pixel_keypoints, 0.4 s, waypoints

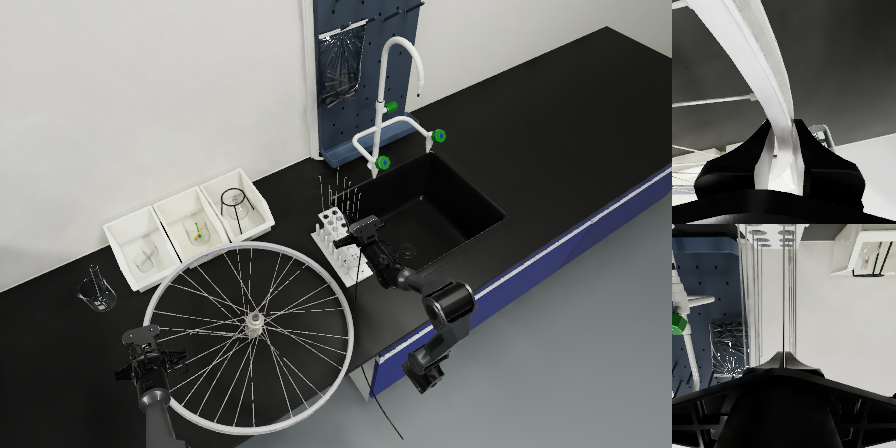R 34 -20 1296, -49 -70 52, -87 39 -30, 2. L -476 349 1126, -40 12 91, -88 23 -42, 14. Camera 1235, 0 -62 -79

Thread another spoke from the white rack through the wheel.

R534502439514456442509459444 L315717500309707501319702499
